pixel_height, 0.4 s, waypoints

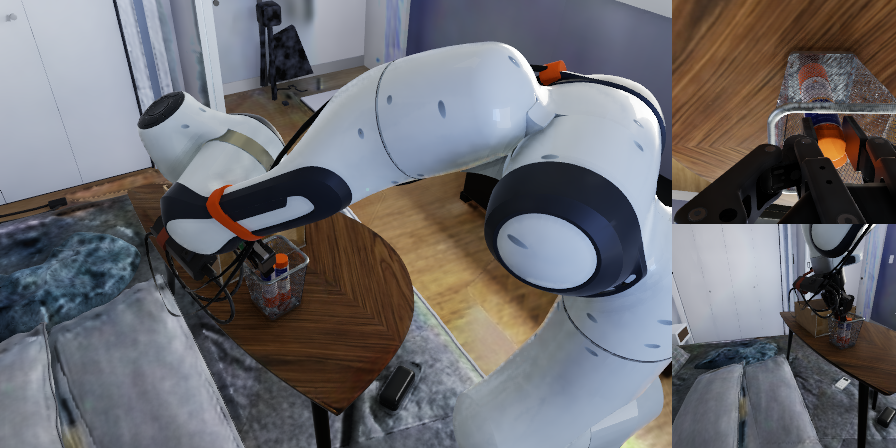R -119 625 674, 26 94 20, -64 1 77, 25. Camera 739, 0 62 78, 100 -1 0

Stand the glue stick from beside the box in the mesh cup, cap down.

R262267109503500501475
